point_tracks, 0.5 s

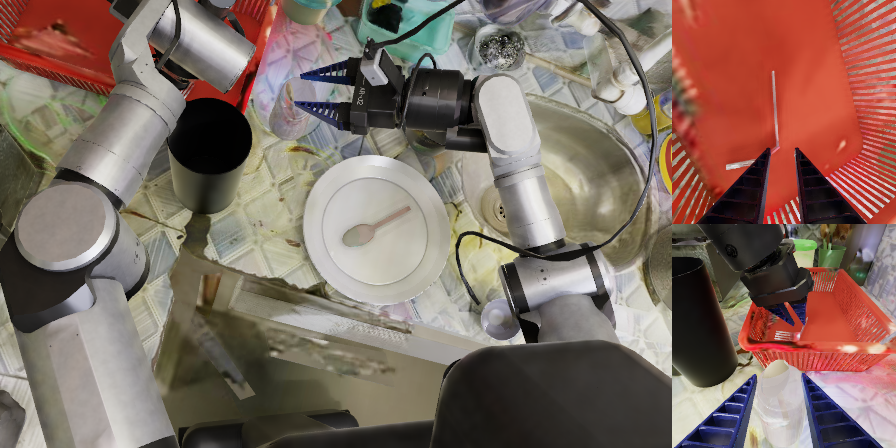R -50 -204 809, -98 -13 12, 17 -94 30, 46. L -237 -267 847, -32 -24 92, 58 -81 -1, 26. Camera 842, 26 -25 -93
0: (381.7, 98.0, 0.794)
1: (299.3, 108.7, 0.799)
2: (307.3, 71.2, 0.819)
10: (192.7, 52.6, 0.737)
11: (195.7, 44.8, 0.846)
12: (179.1, 68.3, 0.847)

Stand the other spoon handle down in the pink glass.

0: (402.7, 100.5, 0.735)
1: (325.5, 132.0, 0.787)
2: (327.2, 88.8, 0.794)
10: (192.6, 52.5, 0.737)
11: (195.6, 44.7, 0.846)
12: (179.0, 68.3, 0.847)
